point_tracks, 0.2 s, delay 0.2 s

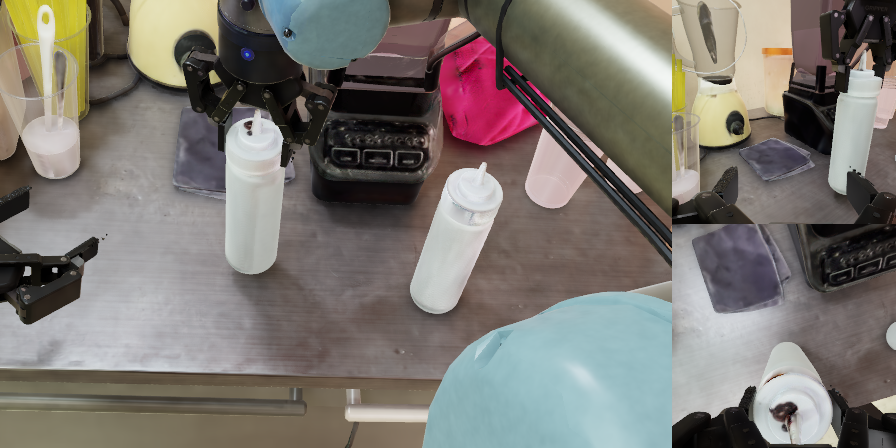R -79 -77 793, -12 61 78, 95 29 -8, 60. L -265 -3 772, 51 -44 74, 82 50 -26, 87. Camera 801, 12 -61 -79
0: (261.3, 52.8, 0.699)
1: (218.0, 135.6, 0.796)
2: (294.3, 158.1, 0.790)
10: (-45.2, 282.7, 0.684)
11: (103.1, 249.4, 0.758)
12: (21.7, 193.7, 0.786)

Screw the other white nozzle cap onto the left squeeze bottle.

0: (402.6, 88.8, 0.702)
1: (367.3, 165.4, 0.805)
2: (393.6, 191.0, 0.788)
10: (-45.1, 282.8, 0.683)
11: (103.3, 249.5, 0.758)
12: (21.6, 193.6, 0.786)
